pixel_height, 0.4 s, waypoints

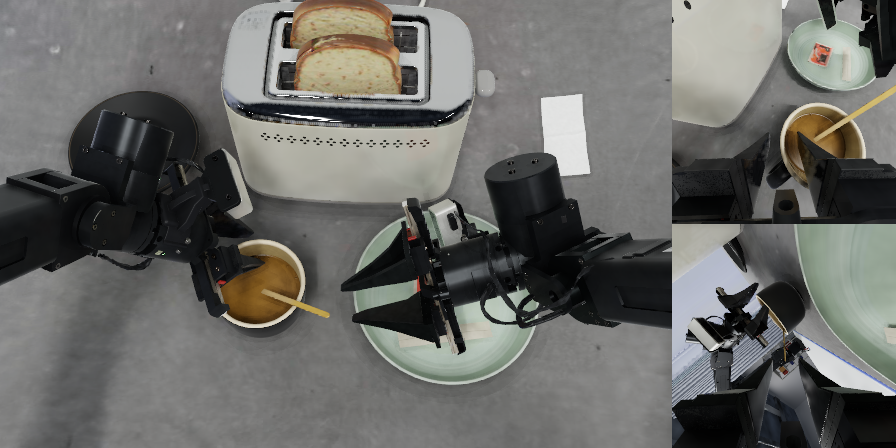R 12 604 225, -95 28 -15, 32 77 -55, 33. L -103 649 302, 58 79 20, 34 -2 -94, 35. Camera 703, -1 89 45, 100 1 0

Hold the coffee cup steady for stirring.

R358301098501501500501 L248248054500501500465
